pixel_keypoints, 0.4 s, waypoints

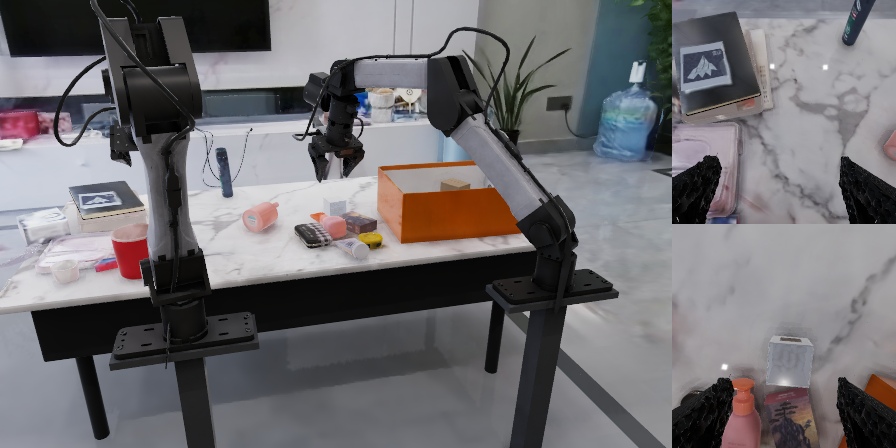R -8 -116 1211, -14 79 59, 88 -17 44, 69. L -368 -129 1026, -18 41 90, 97 -7 23, 79. Camera 456, -1 -93 -38

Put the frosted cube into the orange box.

R503366505482440502513435498 L301343493340392495285398496
